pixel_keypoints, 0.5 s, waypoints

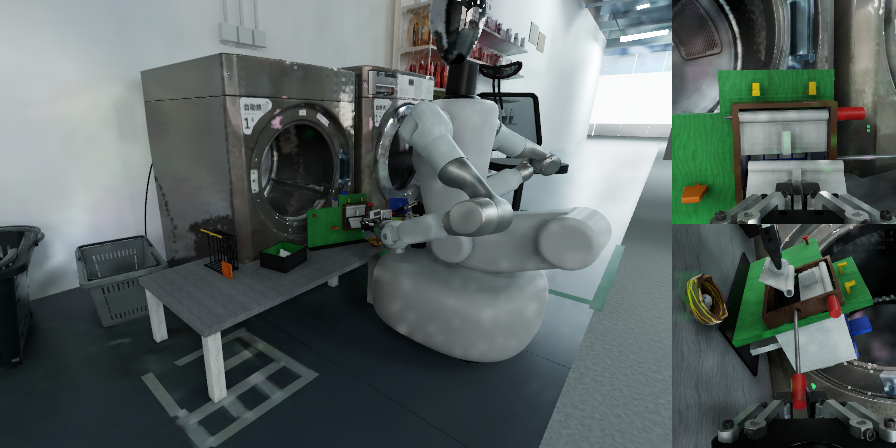R 262 -49 1558, -97 15 20, -14 -99 4, 14. L 109 -8 1440, -31 -15 94, 95 -9 30, 8. Camera 758, 1 -96 -29

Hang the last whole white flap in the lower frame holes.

R585478500558488500557480500 L536503506525496503522497506
